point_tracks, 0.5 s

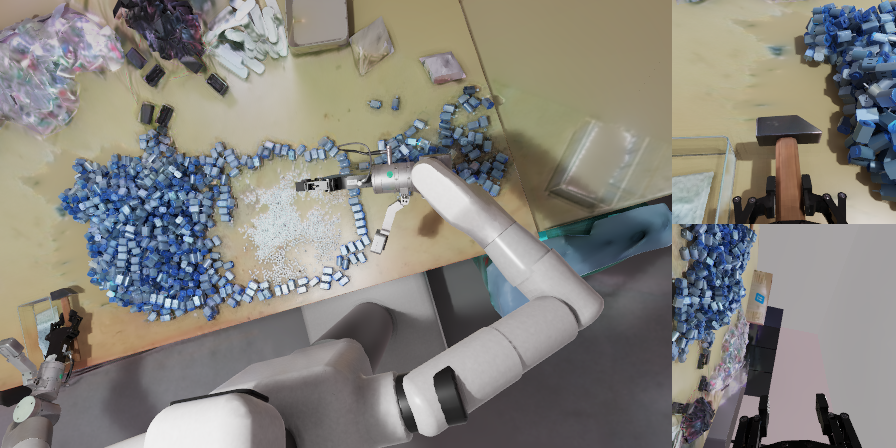R -58 -79 889, -98 6 21, -19 20 -96, 45. L -741 257 1218, -11 -77 63, 94 -29 -20, 25. Camera 1116, -21 -3 -98
0: (366.2, 180.3, 0.864)
1: (311.2, 183.1, 0.920)
2: (303.0, 186.9, 0.858)
10: (55.2, 359.0, 1.143)
11: (74.4, 315.1, 1.214)
12: (61.2, 319.1, 1.223)

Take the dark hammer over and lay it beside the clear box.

0: (366.2, 180.4, 0.864)
1: (311.2, 183.2, 0.920)
2: (303.0, 187.0, 0.857)
10: (68.9, 354.5, 1.179)
11: (83.1, 313.3, 1.252)
12: (77.3, 315.1, 1.256)
